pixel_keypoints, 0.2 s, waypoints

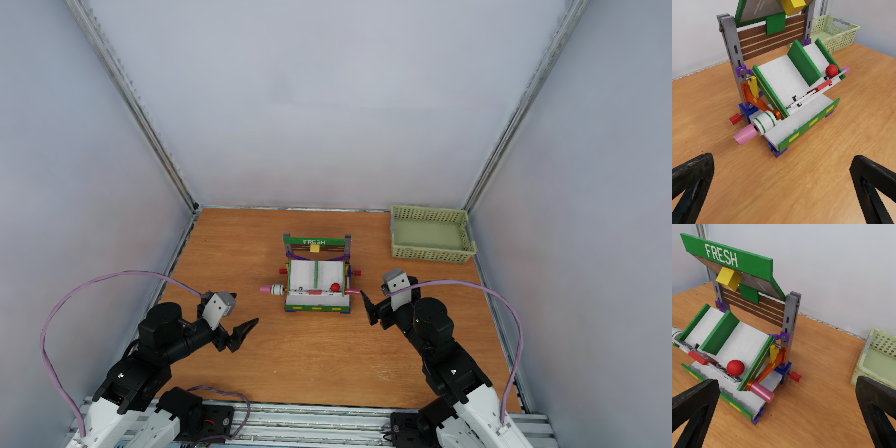R 107 152 685, -43 -48 76, 87 -43 22, 91. L -230 211 687, 62 -25 74, 73 54 -43, 92. Camera 895, 0 -63 -77

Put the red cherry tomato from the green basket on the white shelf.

R583675501527654485561610518 L359667500422653497394605502
